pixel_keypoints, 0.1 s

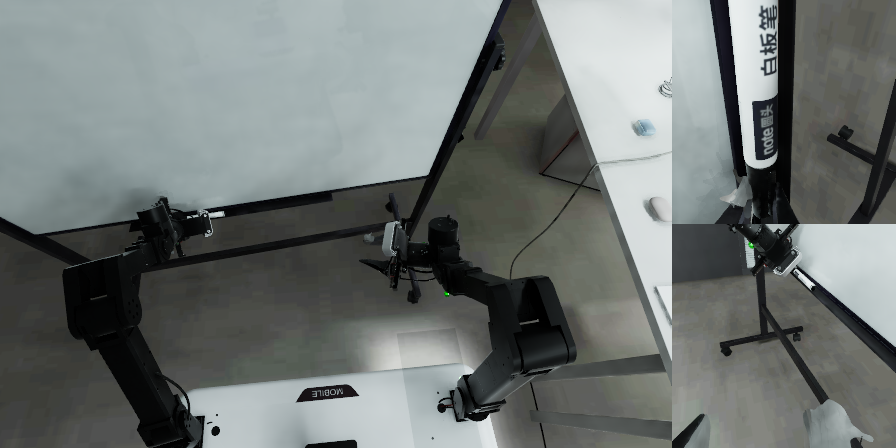R 73 66 837, -94 -5 32, 20 -88 42, 43. L -461 -9 1030, -18 -28 94, 12 94 31, 13. Camera 865, -2 -44 -90

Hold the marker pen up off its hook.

R582550506529563506534523511 L335513508346498505344490508
